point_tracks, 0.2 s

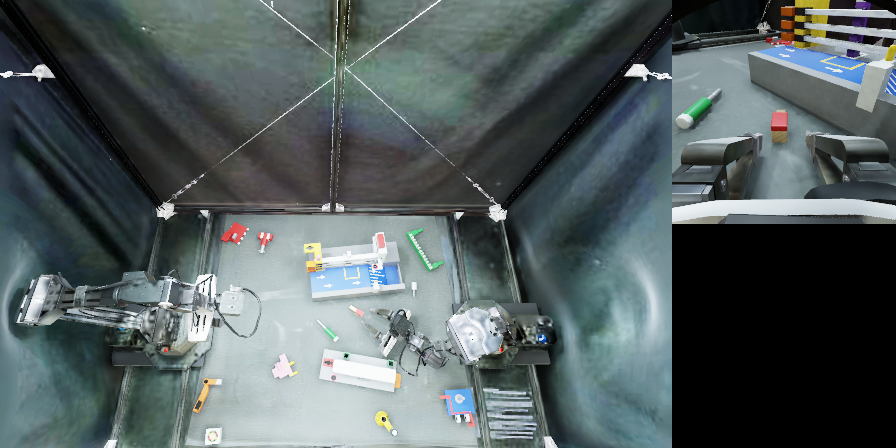R 102 292 1196, -80 -39 46, 57 -73 38, 37. L -284 231 953, 27 42 87, 0 -90 44, 20. Camera 1219, 3 -43 -90
0: (402.3, 336.9, 1.141)
1: (363.7, 324.5, 1.185)
2: (373.5, 309.5, 1.206)
10: (193.9, 305.0, 0.849)
11: (223.3, 308.5, 0.962)
12: (221.2, 324.7, 0.944)

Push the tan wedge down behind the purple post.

0: (397.7, 335.4, 1.144)
1: (359.7, 322.1, 1.188)
2: (369.5, 307.9, 1.210)
10: (194.0, 305.0, 0.849)
11: (223.3, 308.7, 0.961)
12: (221.3, 324.5, 0.944)
